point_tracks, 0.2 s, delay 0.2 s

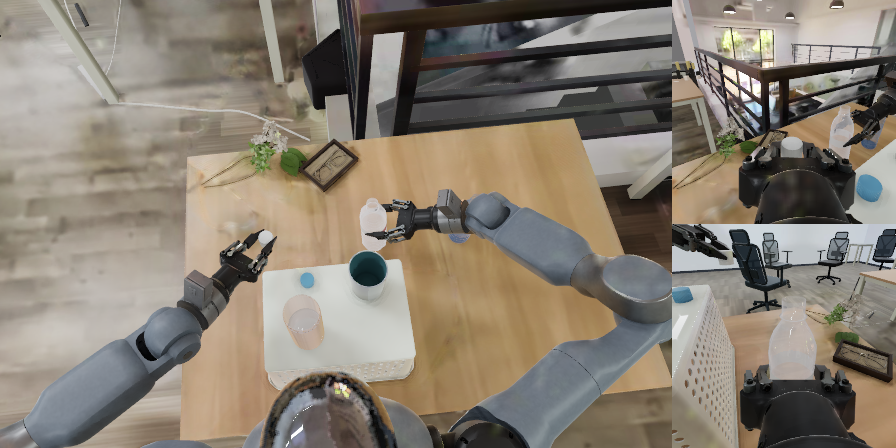R 87 -4 1213, -83 6 56, 21 -89 40, 63. L -149 27 1063, 48 -58 66, 86 46 -22, 32. Camera 1250, -2 -41 -91
0: (415.2, 219.7, 1.147)
1: (367.7, 237.7, 1.197)
2: (373.8, 207.9, 1.230)
10: (233.7, 271.9, 0.984)
11: (277.6, 242.0, 1.058)
12: (257.7, 230.8, 1.069)

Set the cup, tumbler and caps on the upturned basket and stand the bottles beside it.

0: (439.3, 228.5, 1.135)
1: (391.7, 237.5, 1.195)
2: (395.1, 222.2, 1.212)
10: (233.7, 279.9, 0.983)
11: (274.0, 248.1, 1.058)
12: (266.8, 243.3, 1.063)
